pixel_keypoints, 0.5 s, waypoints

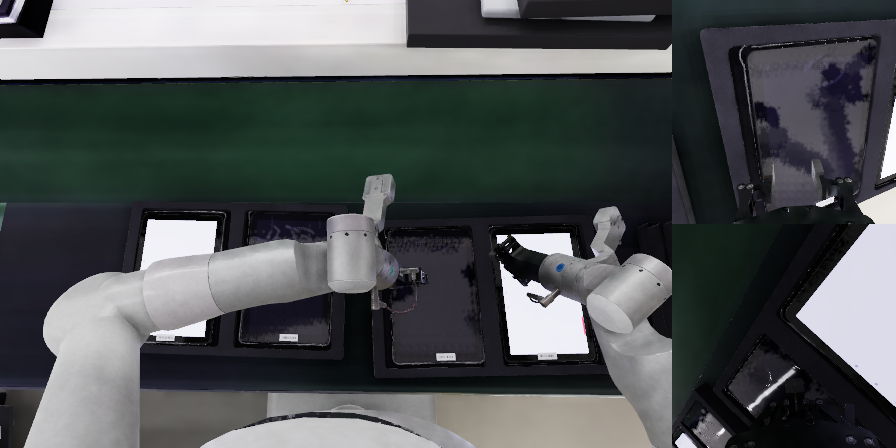R 279 53 781, -28 -12 95, 56 78 27, 0. L 115 99 774, 37 24 90, 93 -12 -35, 36. Camera 855, -3 -31 -95

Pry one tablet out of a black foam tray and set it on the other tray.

R707571508655540507660553507 L547572510579586512551588508
